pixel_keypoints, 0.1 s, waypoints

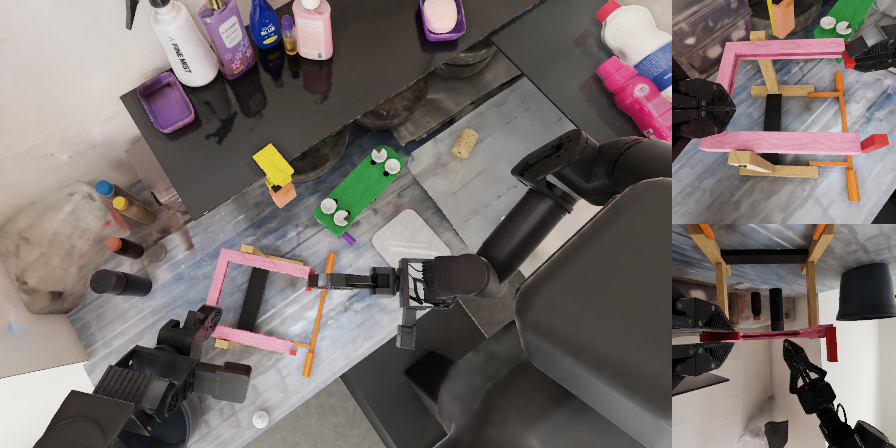R -42 116 781, -100 -4 -3, 4 -27 -96, 12. L -234 170 740, 8 -20 98, -19 96 22, 0. Camera 950, 0 -22 -98

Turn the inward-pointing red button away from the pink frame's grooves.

R538588500479586486479581503 L350679500
